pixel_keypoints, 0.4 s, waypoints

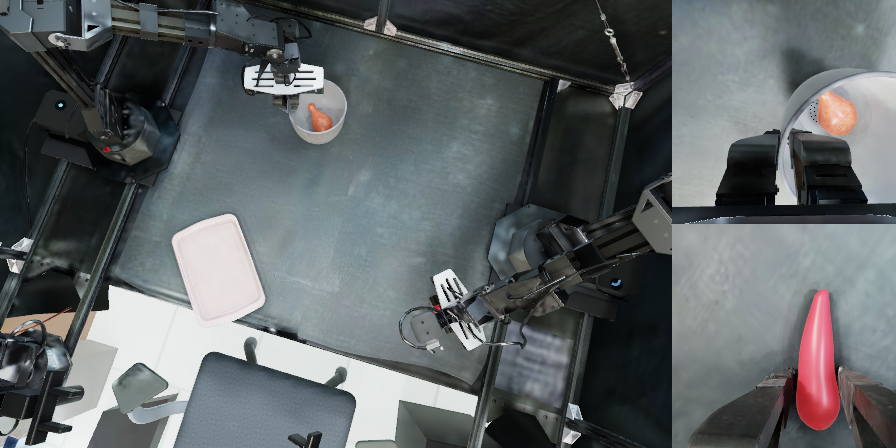R 211 186 926, -25 29 92, -41 -90 18, 20. L -98 -247 934, 4 19 98, 100 -1 -4, 5. Camera 960, 0 -19 -98

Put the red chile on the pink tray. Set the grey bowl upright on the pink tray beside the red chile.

R610615431584633442580620438 L423281434439327443431327443
